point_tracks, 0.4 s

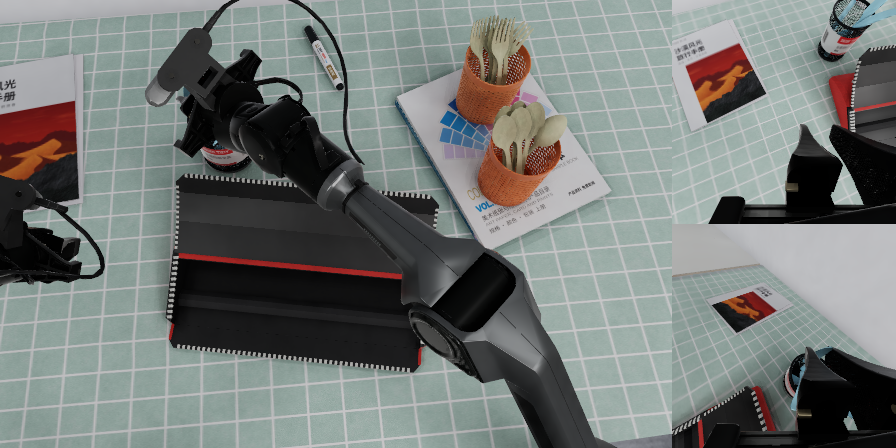R -183 -164 721, -62 -28 73, 54 -83 15, 17. L -340 22 693, 16 -13 98, 95 28 -12, 32. Camera 785, -1 -38 -92
0: (238.8, 107.1, 0.633)
1: (183.3, 106.9, 0.718)
2: (200.2, 83.9, 0.723)
10: (-18.1, 261.8, 0.576)
11: (76.8, 248.3, 0.690)
12: (39.2, 236.5, 0.697)

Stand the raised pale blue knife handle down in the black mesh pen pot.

0: (235.3, 111.6, 0.645)
1: (179.3, 117.2, 0.731)
2: (202.0, 84.3, 0.738)
10: (-18.1, 261.8, 0.576)
11: (76.7, 248.2, 0.690)
12: (39.3, 236.5, 0.697)
